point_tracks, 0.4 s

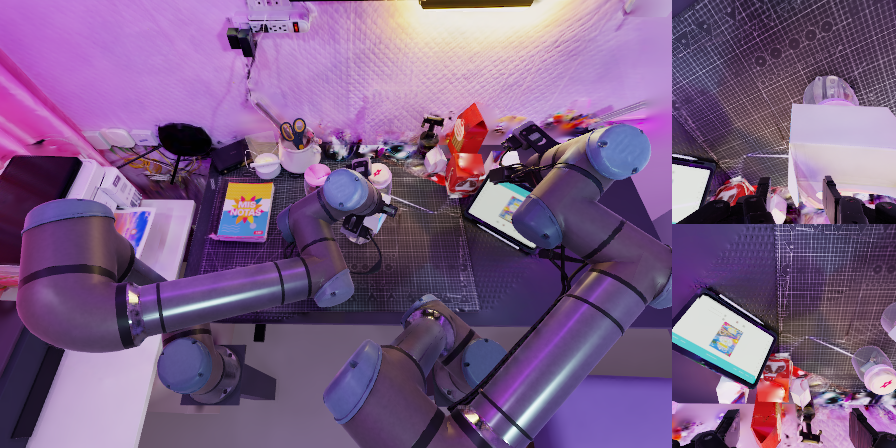R 405 -102 790, 4 -1 100, -100 -1 4, 87. L 109 -49 930, 31 4 95, -87 -38 30, 44. Camera 1090, -2 -48 -88
0: (544.2, 171.4, 0.670)
1: (539.2, 179.2, 0.787)
2: (490.9, 178.9, 0.792)
10: (366.6, 200.6, 0.817)
11: (366.1, 201.0, 0.940)
12: (388.0, 209.9, 0.921)

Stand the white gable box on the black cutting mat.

10: (369.2, 201.3, 0.847)
11: (372.7, 203.7, 0.966)
12: (385.8, 209.1, 0.954)
